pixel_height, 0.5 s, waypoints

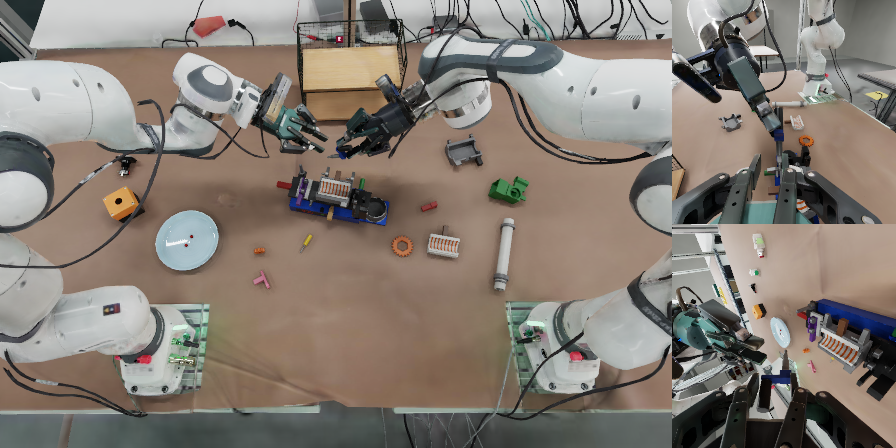R 10 790 471, -82 49 -29, 55 82 -18, 39. L -55 796 491, 84 48 -25, -27 -2 -96, 26. Camera 1055, -2 94 33, 100 2 0

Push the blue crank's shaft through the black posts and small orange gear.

R346149264500500500461 L318144263499501500501
